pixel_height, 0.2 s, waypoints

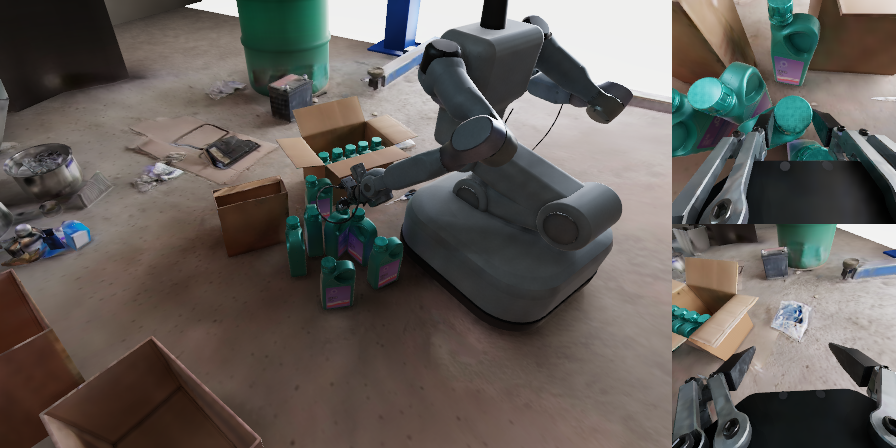R 567 744 1643, -62 59 51, 64 1 77, 101. L 23 893 1056, -35 77 54, 84 0 54, 48. Camera 1105, 0 68 73, 100 0 0

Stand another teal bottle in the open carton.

L343204224500500500457
